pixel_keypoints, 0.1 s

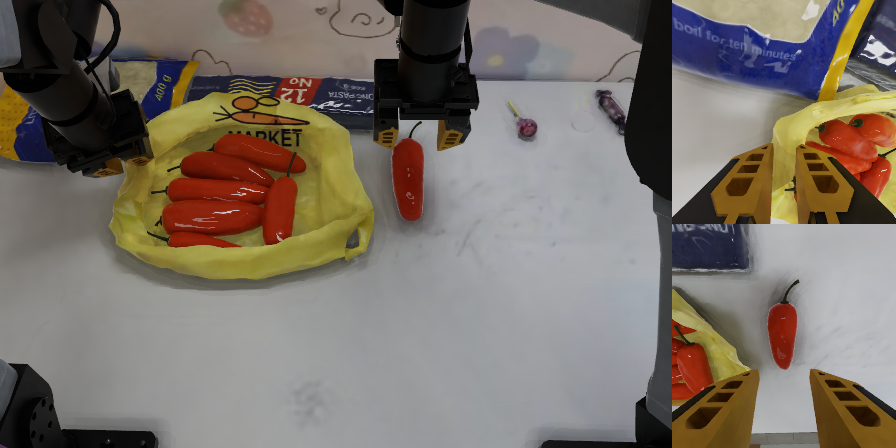R 91 -97 628, 2 55 84, 100 2 -4, 46. L -248 -76 655, 7 33 94, 94 -34 5, 17. Camera 570, -1 -54 -84

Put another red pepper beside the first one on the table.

R538245419504379434565379433 L241326500304399500281411500
